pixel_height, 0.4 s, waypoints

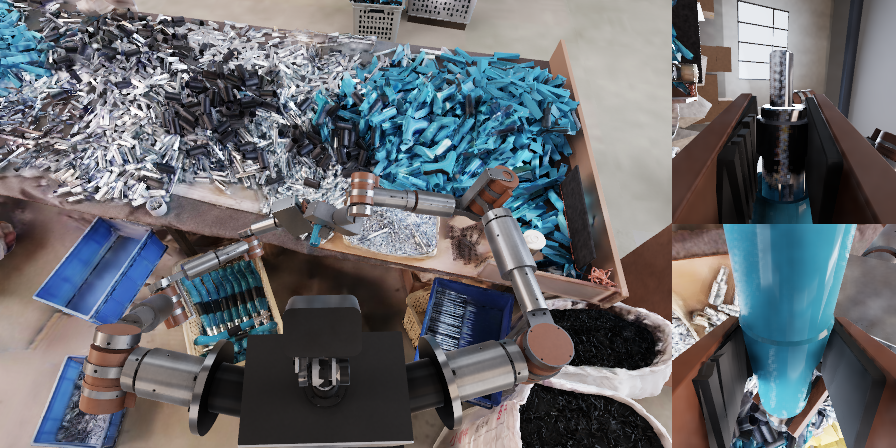R -45 1004 599, -36 84 40, -87 -45 17, 31. L -40 1015 659, 91 -40 8, -41 -91 9, 17. Camera 1222, 0 86 51, 100 0 0

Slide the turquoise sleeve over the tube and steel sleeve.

R321222218500500500513 L323208205500500500483
